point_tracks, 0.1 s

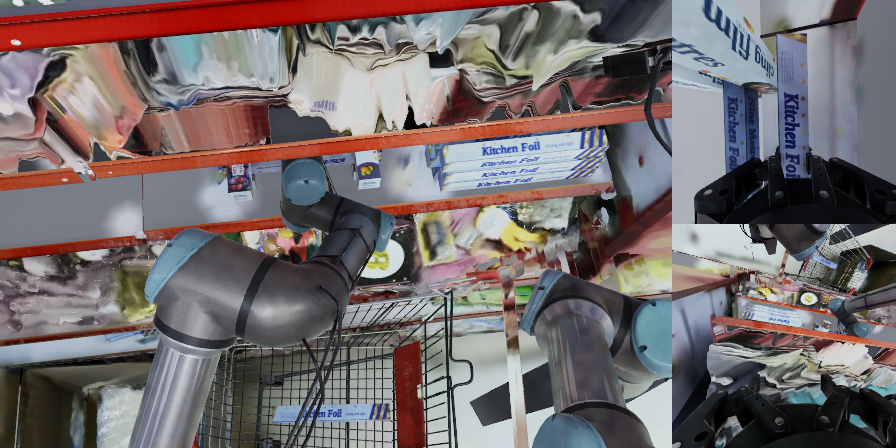R 378 -210 810, -22 -15 96, -94 28 -18, 87. L -89 -318 1291, -11 -83 55, -2 -55 -83, 34. Camera 1226, 0 -35 -94
0: (712.2, 45.8, 0.694)
1: (673.5, 47.1, 0.819)
2: (599.7, 66.7, 0.800)
10: (296.2, 108.7, 1.225)
11: (290.6, 54.4, 1.268)
12: (292.8, 75.0, 1.314)

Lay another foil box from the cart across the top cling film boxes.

0: (712.3, 46.0, 0.694)
1: (673.5, 47.1, 0.819)
2: (599.7, 66.7, 0.800)
10: (296.8, 109.4, 1.227)
11: (290.3, 47.1, 1.253)
12: (294.1, 82.5, 1.332)
